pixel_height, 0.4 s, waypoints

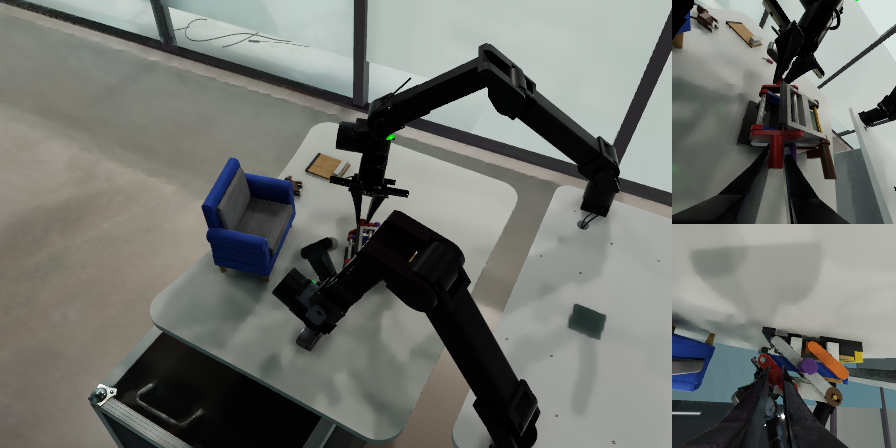R 52 958 857, -18 69 -70, 98 14 -11, 15. L 35 957 729, 38 39 84, 80 -60 -9, 15. Camera 1024, 0 75 66, 100 0 0

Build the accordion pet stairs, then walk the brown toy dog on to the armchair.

R362225066499500501485 L356270067500500500485
